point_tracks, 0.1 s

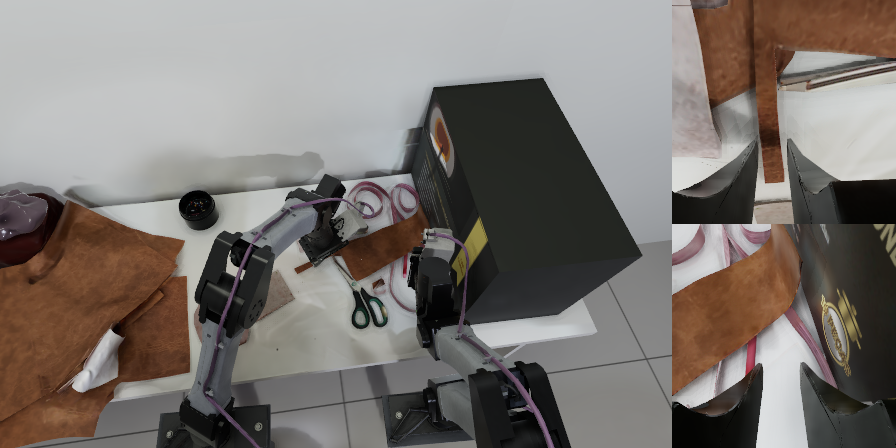R 202 85 961, 11 -59 80, 99 9 -7, 26. L -50 87 1031, 17 43 89, 48 75 -46, 21. Camera 948, -1 -51 -86
0: (426.5, 298.6, 0.865)
1: (413.1, 259.7, 0.962)
2: (433.2, 261.6, 0.959)
10: (304.9, 239.5, 0.925)
11: (319.8, 265.4, 1.022)
12: (312.4, 252.4, 1.041)

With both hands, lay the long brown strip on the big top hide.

0: (426.5, 298.7, 0.865)
1: (413.2, 259.8, 0.962)
2: (433.2, 261.7, 0.959)
10: (306.4, 242.5, 0.938)
11: (319.8, 268.6, 1.034)
12: (312.5, 256.2, 1.053)
